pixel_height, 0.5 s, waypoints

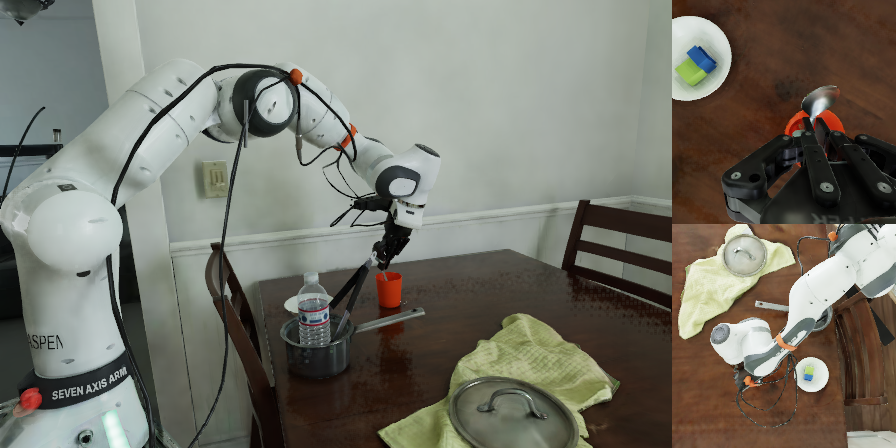R 113 359 1086, -31 91 29, 71 1 71, 11. Camera 478, -1 21 98, 100 5 0

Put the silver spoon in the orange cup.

R386273093502500500489
